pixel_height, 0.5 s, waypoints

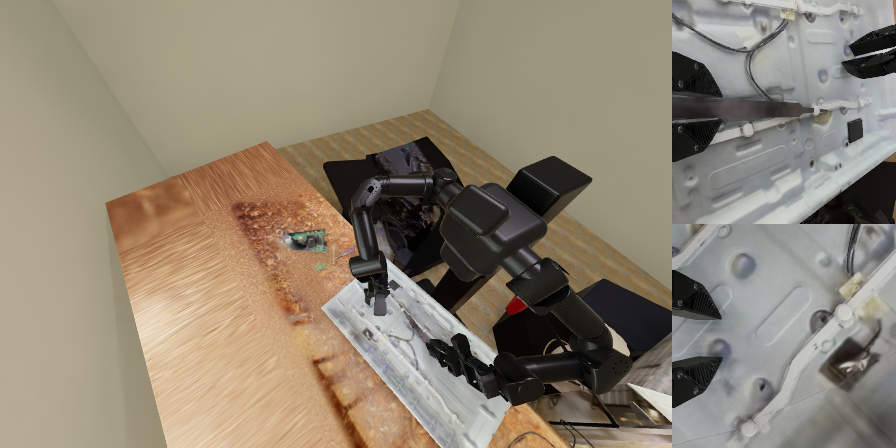R 176 1123 441, 1 100 -1, -100 1 8, 36. L 391 1112 259, -35 73 59, 87 1 50, 21. Camera 1139, 0 78 62, 100 0 0

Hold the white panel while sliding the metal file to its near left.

R374302013500500500499 L451359024499487497479
